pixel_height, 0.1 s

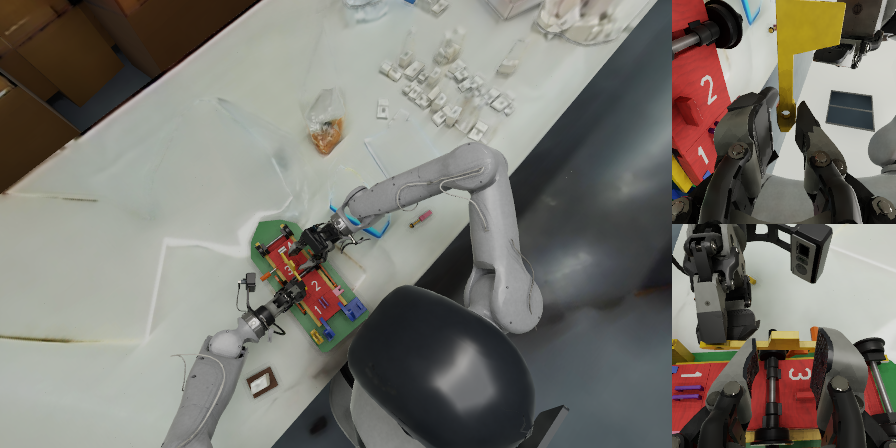R -111 984 199, -78 23 -58, -59 1 81, 41. L -99 1006 132, 70 28 66, 22 -96 17, 12. Camera 1186, 0 95 30, 100 0 0

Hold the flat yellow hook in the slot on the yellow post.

R292265197500499500501 L300286180500500500493
